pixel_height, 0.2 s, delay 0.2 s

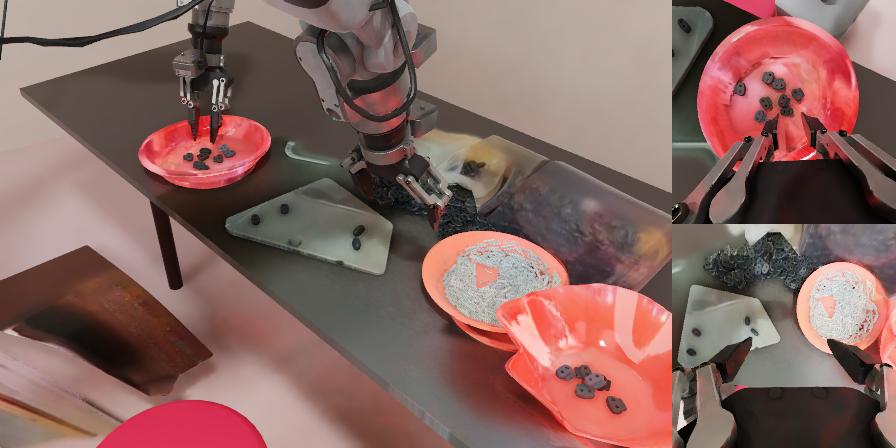R 82 463 631, 21 94 26, 77 1 -64, 100. L -235 535 961, -11 94 -31, -96 -2 29, 29. Camera 573, 0 61 80, 100 0 0

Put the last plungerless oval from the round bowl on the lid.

R402214110500500500501 L206148021498501498481
